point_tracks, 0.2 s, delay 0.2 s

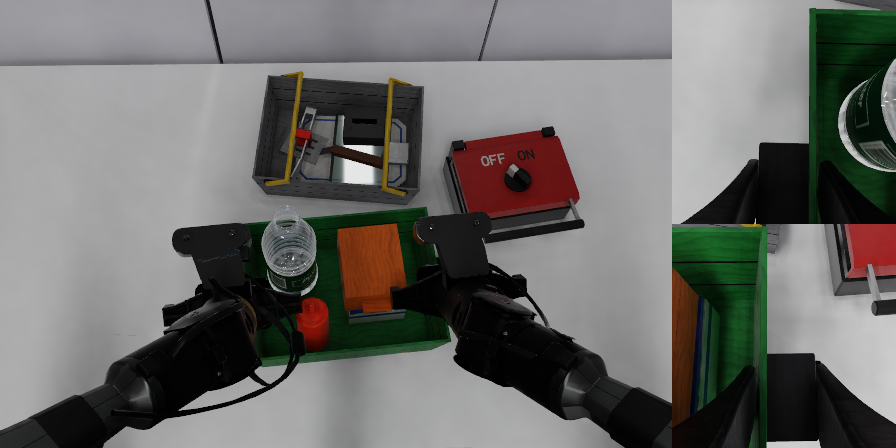R 127 58 848, -7 -20 98, 99 -9 5, 29. L -113 82 835, -6 -9 99, 99 -9 6, 29. Camera 924, 0 -43 -90
0: (469.6, 304.6, 0.731)
1: (423.5, 275.3, 0.847)
2: (464.6, 271.4, 0.849)
10: (229.6, 317.7, 0.716)
11: (259.3, 293.3, 0.837)
12: (216.9, 297.5, 0.834)

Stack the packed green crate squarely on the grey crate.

0: (467.6, 253.8, 0.723)
1: (435.4, 227.2, 0.839)
2: (452.5, 226.0, 0.840)
10: (226.7, 258.4, 0.714)
11: (248.0, 240.6, 0.833)
12: (230.7, 241.7, 0.833)
